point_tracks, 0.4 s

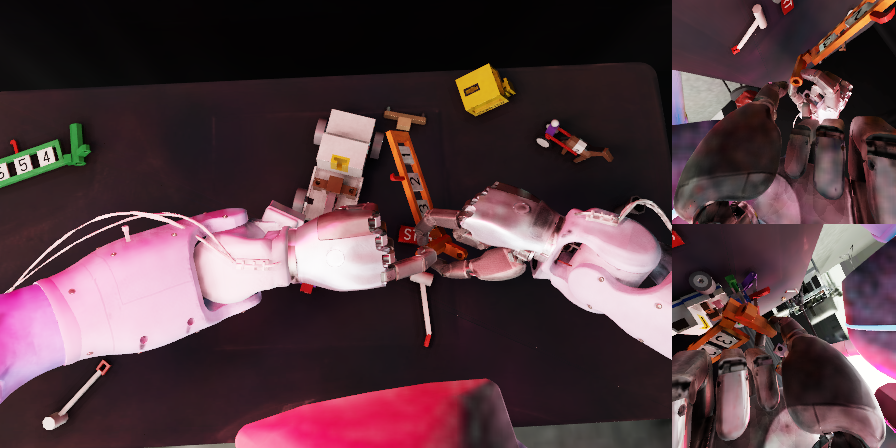R 122 36 771, -69 32 65, 39 92 -3, 17, tips -49 -75 197, -46 -101 197, -28 -75 101, -8 -76 93, 11 -84 84. L 86 39 734, 63 -8 77, 72 -31 -62, 35, tips -50 73 196, -48 119 196, -28 79 97, -7 80 91, 12 87 82. Camera 946, 0 -20 -98
0: (509.5, 222.2, 0.693)
1: (423.2, 238.6, 0.771)
2: (434.5, 264.7, 0.770)
3: (-0.049, -0.075, 0.197)
4: (-0.046, -0.101, 0.197)
5: (-0.028, -0.075, 0.101)
6: (-0.008, -0.076, 0.093)
7: (0.011, -0.084, 0.084)
10: (345.0, 268.3, 0.642)
11: (422.3, 248.9, 0.717)
12: (387.7, 261.1, 0.751)
13: (-0.050, 0.073, 0.196)
14: (-0.048, 0.119, 0.196)
15: (-0.028, 0.079, 0.097)
16: (-0.007, 0.080, 0.091)
17: (0.012, 0.087, 0.082)

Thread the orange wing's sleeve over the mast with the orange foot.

0: (509.4, 222.1, 0.693)
1: (425.7, 244.7, 0.771)
2: (431.8, 258.7, 0.770)
10: (348.2, 268.6, 0.647)
11: (425.3, 249.6, 0.722)
12: (391.9, 261.7, 0.756)
15: (-0.028, 0.079, 0.096)
